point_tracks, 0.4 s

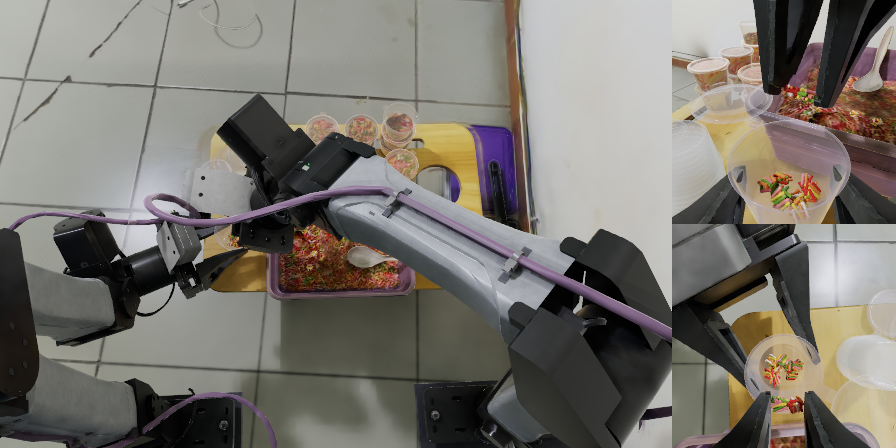R -123 0 626, -54 23 81, 5 -95 30, 17. L -149 20 675, 88 -36 30, 44 86 -27, 44. Camera 727, 2 -30 -95
0: (283.5, 199.5, 0.529)
1: (241.2, 237.7, 0.620)
2: (244.2, 211.1, 0.631)
10: (147.4, 271.1, 0.639)
11: (240.4, 257.6, 0.666)
12: (223.1, 218.7, 0.683)

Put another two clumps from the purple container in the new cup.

0: (274.1, 198.9, 0.530)
1: (231.8, 237.5, 0.620)
2: (233.2, 214.0, 0.630)
10: (147.4, 271.0, 0.639)
11: (240.2, 257.1, 0.666)
12: (223.2, 219.1, 0.683)
